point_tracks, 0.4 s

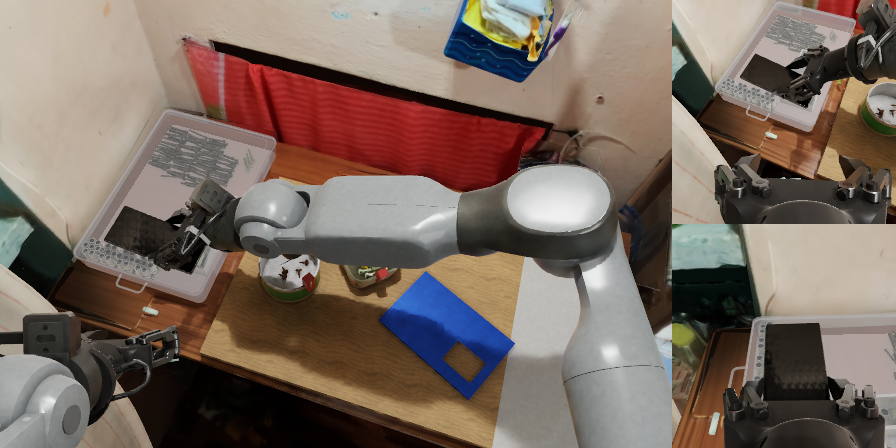R -299 26 940, -72 12 69, 32 -82 48, 73. L -254 139 721, -2 -8 100, 100 -5 2, 89. Camera 896, 0 -51 -86
0: (198.0, 231.4, 0.858)
1: (146.0, 262.9, 0.918)
2: (171.9, 217.1, 0.962)
10: (103.9, 361.1, 0.602)
11: (182.1, 328.7, 0.722)
12: (97.9, 333.3, 0.720)

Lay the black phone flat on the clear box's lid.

0: (198.5, 234.2, 0.865)
1: (153.2, 255.2, 0.935)
2: (167.5, 229.8, 0.960)
10: (104.0, 361.2, 0.602)
11: (182.5, 328.8, 0.722)
12: (97.8, 333.6, 0.720)
